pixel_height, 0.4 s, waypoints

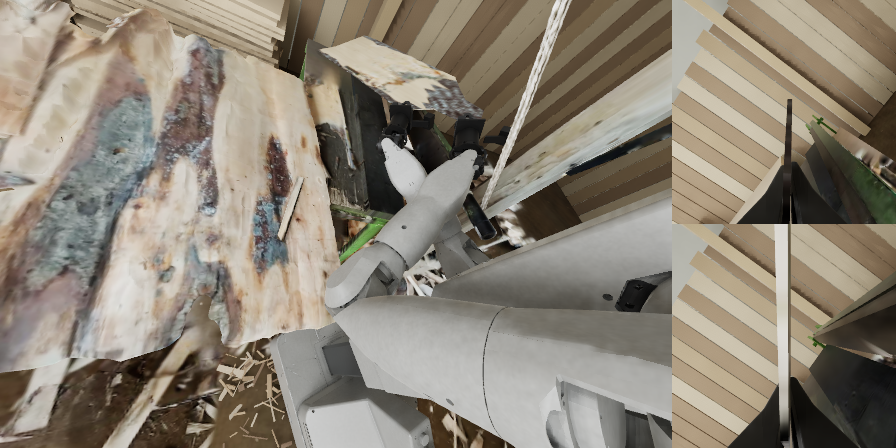R 409 355 766, 33 -19 92, 58 81 -4, 4. L 531 257 636, 26 -13 96, 58 81 -5, 3. Camera 885, 33 79 51, 92 -38 0

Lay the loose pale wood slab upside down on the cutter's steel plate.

R409104532495502508496 L469119624496503508497
